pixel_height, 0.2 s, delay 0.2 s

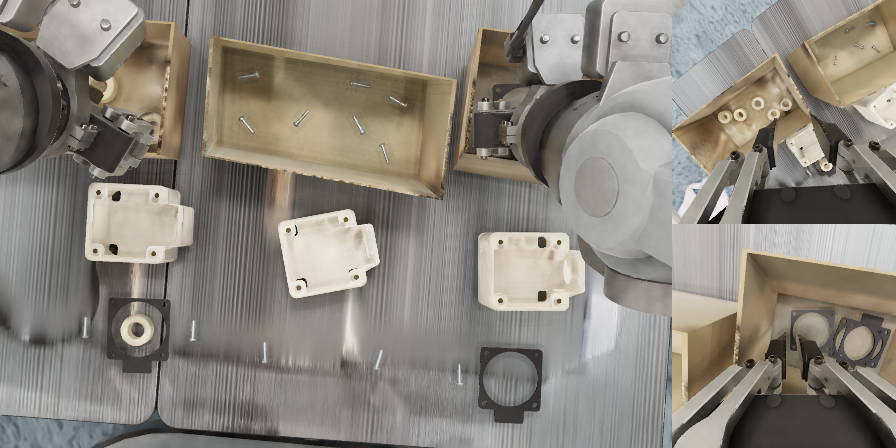R 136 651 98, -5 98 21, 100 4 2, 15. L -152 557 84, 7 99 11, 84 0 -55, 37. Camera 688, 0 100 2, 100 0 0

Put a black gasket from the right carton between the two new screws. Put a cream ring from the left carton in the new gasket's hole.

R503118037500500500499 L088088102502498499501
